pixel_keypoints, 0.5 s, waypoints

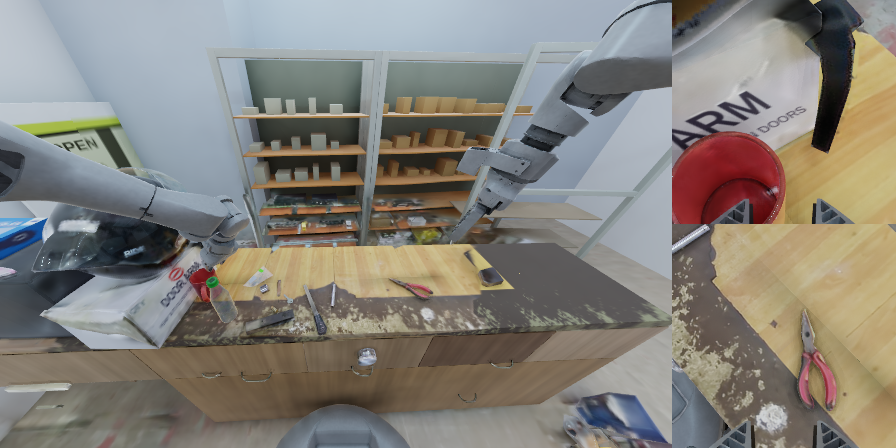R 325 24 521, -20 72 66, 64 -42 65, 32. L -436 148 699, -51 50 70, 52 -46 72, 32. Base. Camera 636, 0 -84 -54

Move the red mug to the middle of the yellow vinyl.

R652459500618521495622506505 L380546545386558544370573535 B500500500
